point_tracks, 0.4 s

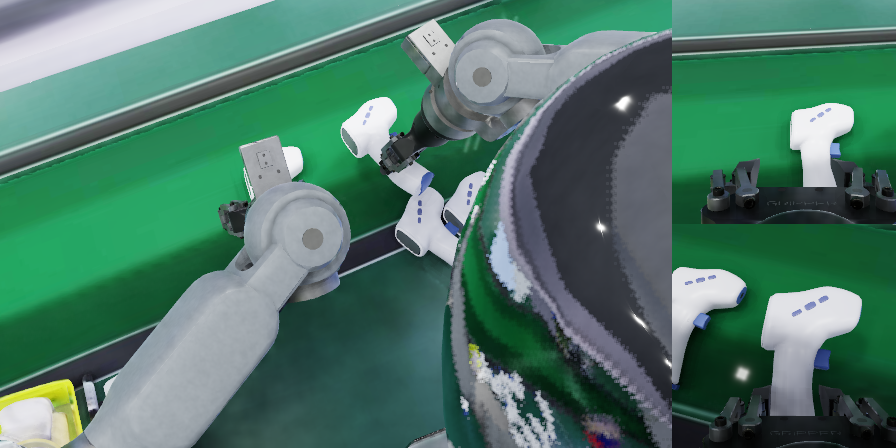R 79 -83 1127, -27 24 93, 76 -54 36, 41. L -95 -30 1068, -19 -14 97, 94 -30 14, 63. Camera 971, 0 -54 -84
0: (429.9, 129.5, 1.015)
1: (378.5, 173.0, 1.116)
2: (412.6, 149.3, 1.138)
10: (271.6, 212.4, 0.952)
11: (291.6, 190.0, 1.074)
12: (227.8, 209.8, 1.062)

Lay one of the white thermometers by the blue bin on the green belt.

0: (434.3, 107.2, 1.057)
1: (395.5, 143.4, 1.166)
2: (405.9, 135.6, 1.173)
10: (290.8, 211.8, 0.969)
11: (302.1, 196.1, 1.094)
12: (241.6, 218.2, 1.077)
